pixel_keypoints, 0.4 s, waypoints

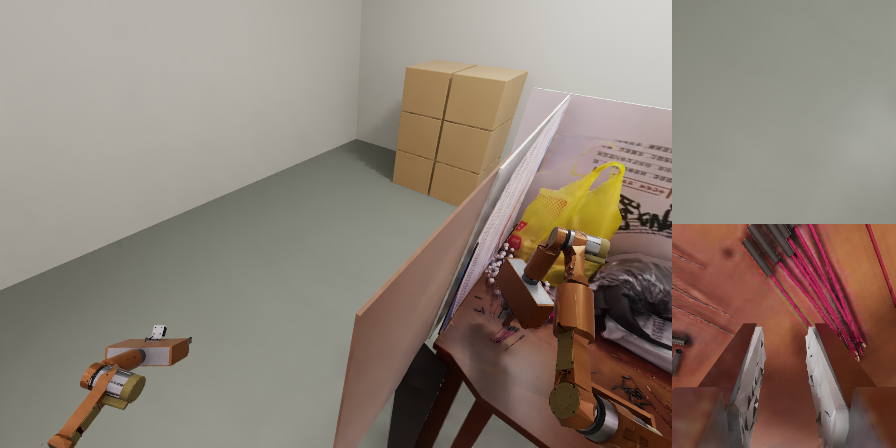R 451 253 856, -8 80 60, 3 60 -80, 13. L -454 325 885, 1 13 99, 100 -2 -1, 84. Base. Camera 753, 0 -82 -58

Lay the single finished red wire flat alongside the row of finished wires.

R696613478675653473683664483 L311692500 B500500500
